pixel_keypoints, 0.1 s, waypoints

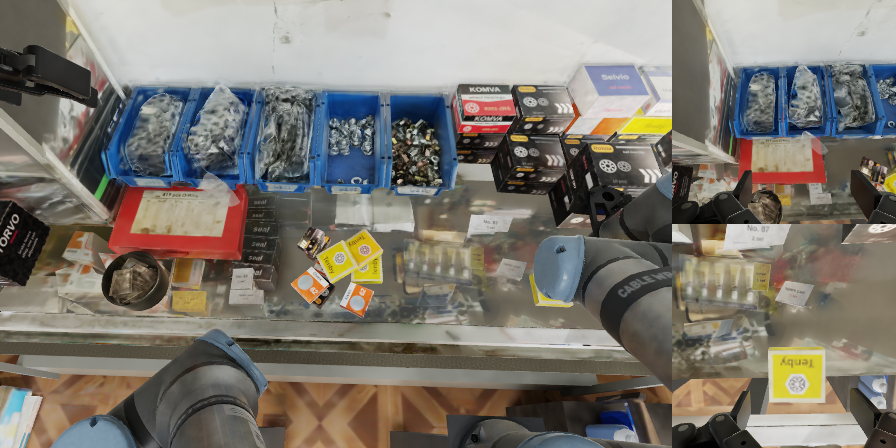R 431 106 699, 1 49 87, 100 3 -2, 88. L -318 -144 425, 5 -1 100, 100 5 -5, 88. Camera 734, -1 -48 -88

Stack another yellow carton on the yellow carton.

R760535500692574501750576501
